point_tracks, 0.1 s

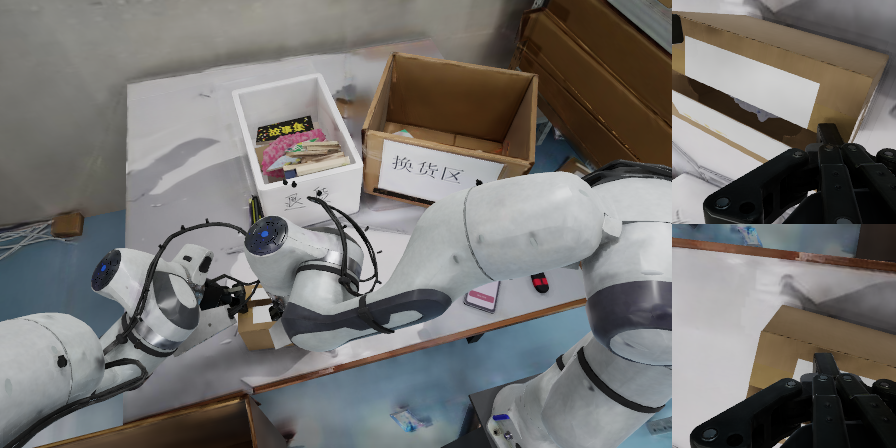R -64 196 897, 12 53 84, -93 36 -9, 0. L -207 185 931, 43 34 84, -83 51 23, 0. Camera 1032, 0 -55 -84
0: (294.8, 294.3, 0.796)
1: (310.5, 314.2, 0.898)
2: (301.6, 317.9, 0.896)
10: (204.5, 297.5, 0.830)
11: (238.7, 309.9, 0.933)
12: (245.7, 305.8, 0.928)

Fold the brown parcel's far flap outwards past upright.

0: (287.4, 290.5, 0.813)
1: (304.6, 309.1, 0.916)
2: (296.0, 312.6, 0.915)
10: (206.0, 301.2, 0.841)
11: (238.2, 314.9, 0.943)
12: (245.5, 310.7, 0.939)
